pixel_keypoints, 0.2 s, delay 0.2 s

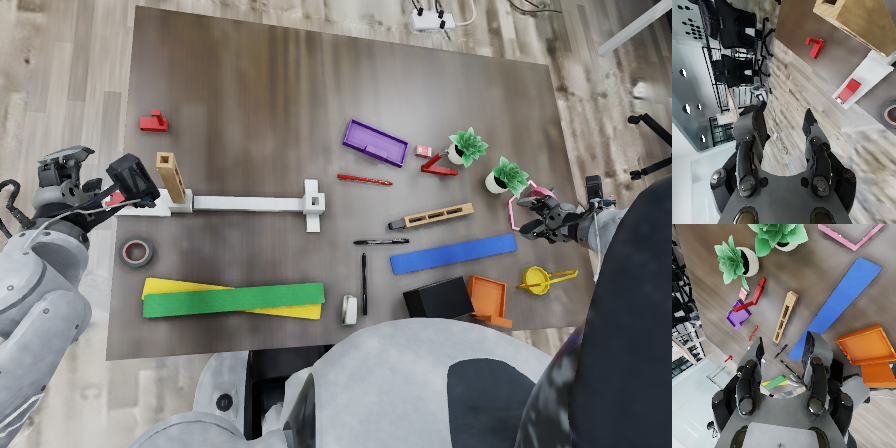R 415 -22 860, -39 -21 90, 38 85 36, 56. L -379 -83 582, -22 -69 69, 14 68 72, 47. Camera 875, 26 -24 -94

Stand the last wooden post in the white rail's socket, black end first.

R698491539654466552661508532 L210482481255428489216376486
